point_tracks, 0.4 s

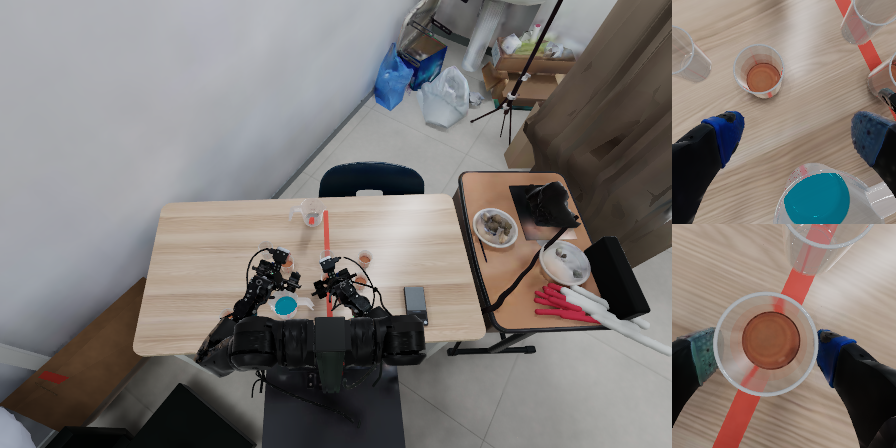R -28 197 1309, -27 -4 96, 89 -38 23, 57. L -166 154 1222, 24 -13 96, 92 35 -18, 69. Camera 1276, 2 -50 -87
0: (337.4, 286.4, 1.194)
1: (318.4, 284.0, 1.300)
2: (337.8, 275.0, 1.318)
10: (271.4, 280.1, 1.106)
11: (298.2, 275.3, 1.214)
12: (274.2, 265.3, 1.230)

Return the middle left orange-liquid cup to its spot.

0: (338.3, 286.0, 1.169)
1: (317.3, 284.3, 1.274)
2: (340.6, 273.7, 1.295)
10: (271.4, 280.1, 1.106)
11: (298.3, 275.4, 1.214)
12: (274.2, 265.3, 1.230)
